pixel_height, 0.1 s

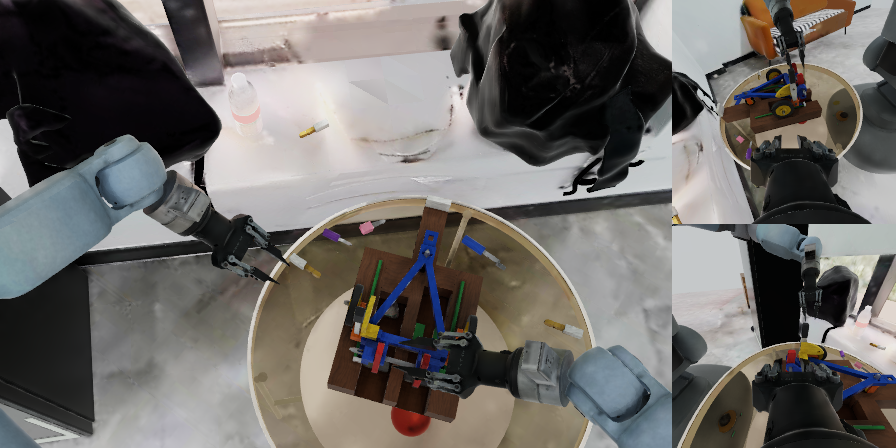R 101 1016 227, -83 50 24, 28 0 96, 36. L -91 1035 368, 66 72 -23, -46 14 -87, 32. Camera 1232, 0 92 40, 100 0 0

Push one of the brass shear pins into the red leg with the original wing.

R403355215500500500501 L271260182501502509499
